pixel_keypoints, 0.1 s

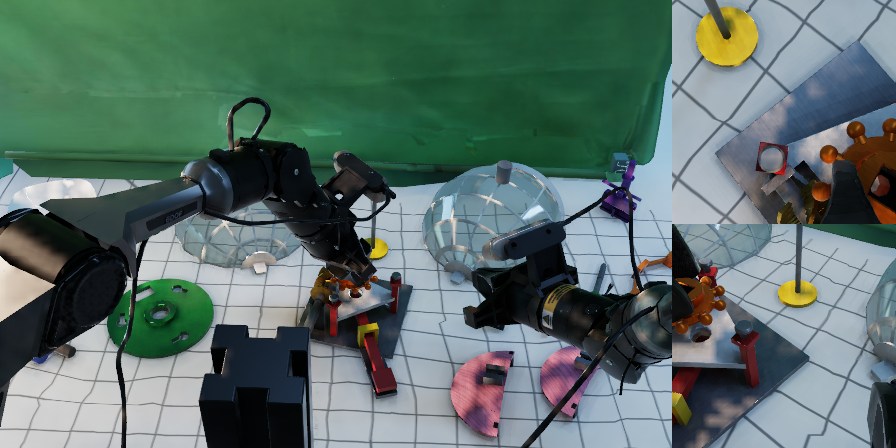R 176 65 883, -43 -19 88, 88 -31 37, 0. L 22 51 920, 39 49 78, 59 52 -62, 30. Camera 718, 0 -77 -64

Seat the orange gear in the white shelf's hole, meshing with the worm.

R716625500 L478490500530573504511547497
